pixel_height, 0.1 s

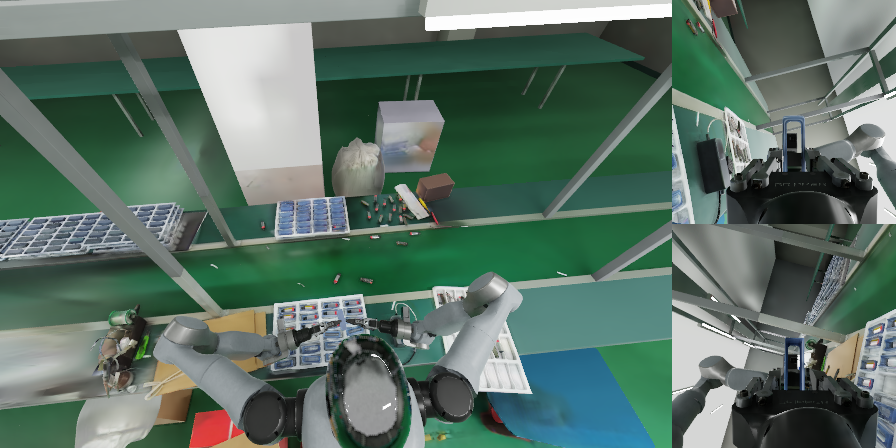R 26 1068 382, -99 -6 15, -2 97 25, 35. L -15 1068 378, 94 -6 33, 2 -97 -24, 26. Camera 1298, -2 77 64, 100 3 0

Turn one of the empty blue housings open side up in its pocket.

R347321230500500500499 L339322230500500500494
